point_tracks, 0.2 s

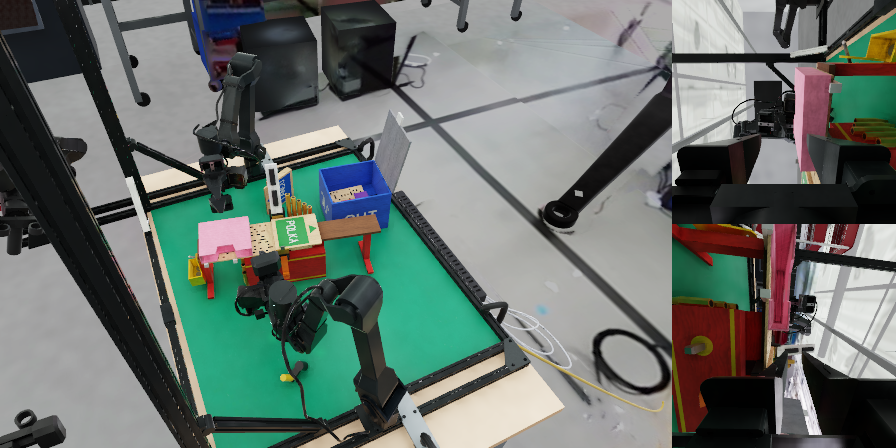R -173 79 1147, -35 -72 60, -4 -63 -78, 15. L -307 -55 1252, 25 71 -66, 0 68 73, 45. Camera 1052, 0 -70 -71
0: (277.4, 297.6, 1.074)
1: (264.9, 261.1, 1.160)
2: (262.5, 252.6, 1.133)
10: (214.9, 173.8, 1.331)
11: (220.8, 211.8, 1.275)
12: (216.4, 194.0, 1.228)

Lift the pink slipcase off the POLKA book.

0: (249.4, 299.1, 1.064)
1: (242.1, 263.0, 1.155)
2: (239.4, 253.6, 1.128)
10: (214.9, 173.8, 1.331)
11: (220.8, 211.8, 1.276)
12: (216.4, 194.0, 1.228)
